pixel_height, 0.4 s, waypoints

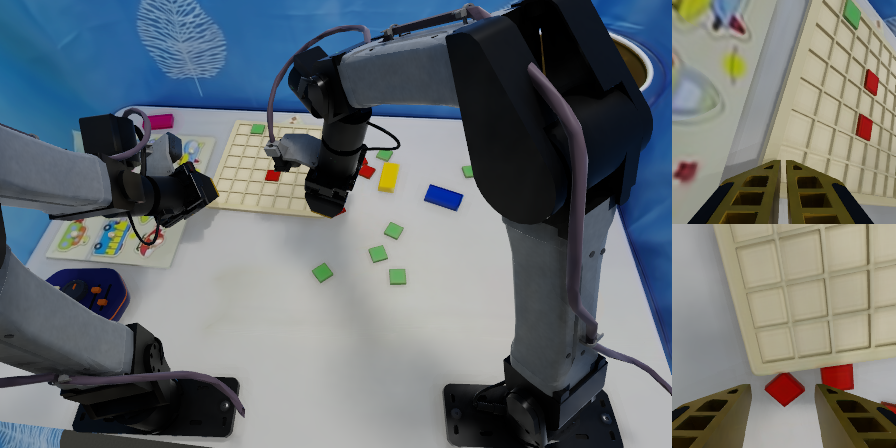R -32 521 396, -19 98 3, 30 2 96, 42. L -238 535 416, 35 74 57, 84 -52 17, 2. Camera 555, -3 84 55, 100 4 0

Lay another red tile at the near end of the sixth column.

R337199031500504500501 L209197017498500501500
